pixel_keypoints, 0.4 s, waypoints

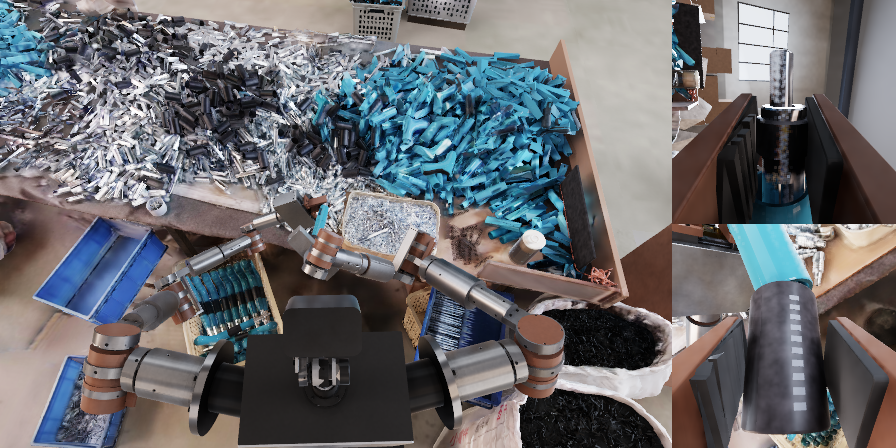R -68 60 1118, -8 -14 99, 68 71 16, 32. L -36 -69 1224, 91 -28 -30, -41 -54 -74, 17. Camera 1222, 0 -51 -86

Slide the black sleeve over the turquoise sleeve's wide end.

R479545507476527508481534504 L455484500487464505490471495
